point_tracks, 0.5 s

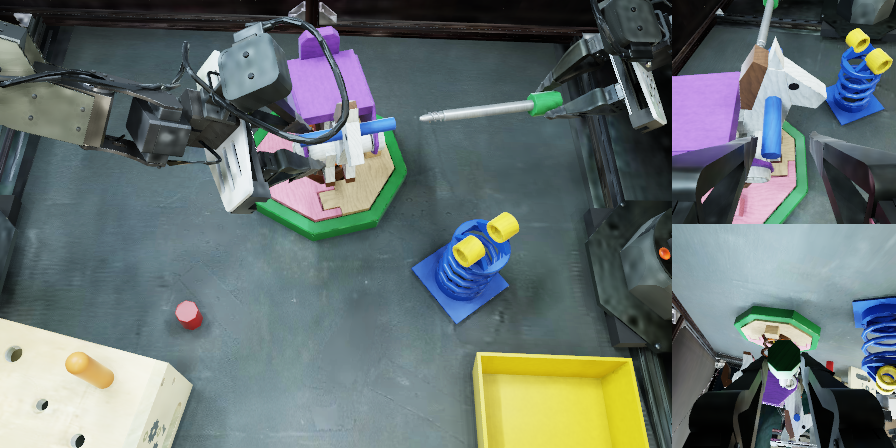R 258 -149 687, -72 30 63, 17 95 -25, 26. L -29 -80 593, 76 2 65, 25 91 -33, 35. Camera 699, 5 -44 -90
0: (654.9, 53.1, 0.612)
1: (543.7, 84.4, 0.693)
2: (553.8, 118.2, 0.681)
10: (203.8, 132.8, 0.515)
11: (314.7, 170.7, 0.584)
12: (302.2, 124.9, 0.602)

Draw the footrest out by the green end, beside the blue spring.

0: (724.7, 69.8, 0.575)
1: (605.7, 83.4, 0.667)
2: (606.2, 100.4, 0.668)
10: (136.9, 111.4, 0.480)
11: (260.7, 157.7, 0.552)
12: (248.6, 109.7, 0.571)
